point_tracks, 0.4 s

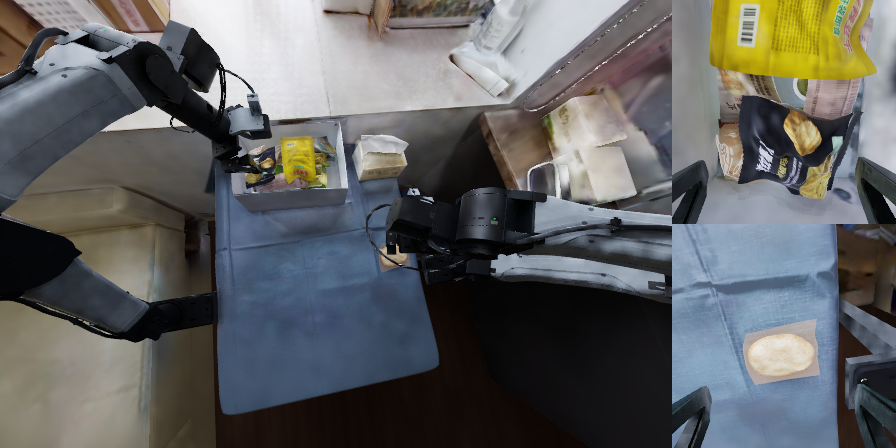R 180 47 477, -4 21 98, 100 1 4, 95. L -208 -180 473, 32 15 94, 20 96 -22, 97. Camera 569, 6 -21 -98
0: (432.7, 235.4, 0.360)
1: (384.5, 242.4, 0.475)
2: (429.1, 242.5, 0.480)
10: (207.9, 120.8, 0.361)
11: (255.9, 173.2, 0.461)
12: (251.0, 132.5, 0.486)

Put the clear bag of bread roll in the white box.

0: (432.4, 236.5, 0.359)
1: (383.6, 243.6, 0.473)
2: (428.3, 243.7, 0.479)
10: (186.1, 113.6, 0.325)
11: (247.3, 168.8, 0.426)
12: (238.1, 124.9, 0.448)
